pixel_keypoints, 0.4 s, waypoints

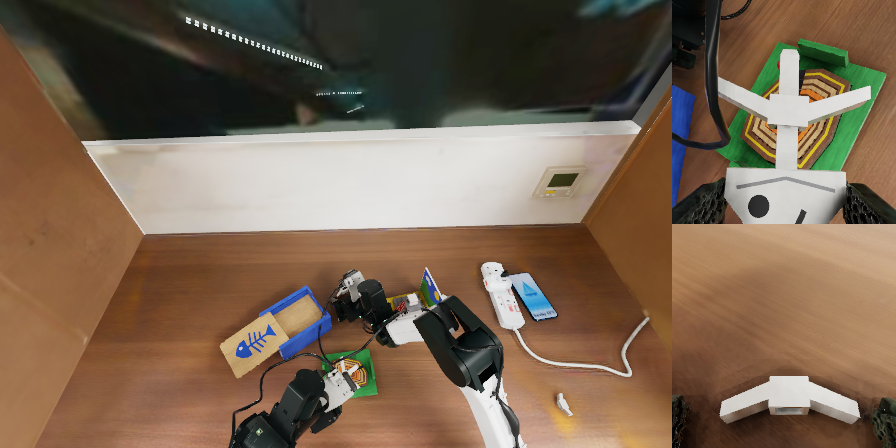R 32 215 993, -46 -17 87, 84 -41 36, 87. L -11 371 738, 44 4 90, 55 78 -30, 51. Camera 882, -3 -69 -72

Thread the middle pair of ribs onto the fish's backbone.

R531627500501612508520596494 L468779500503759502488723498
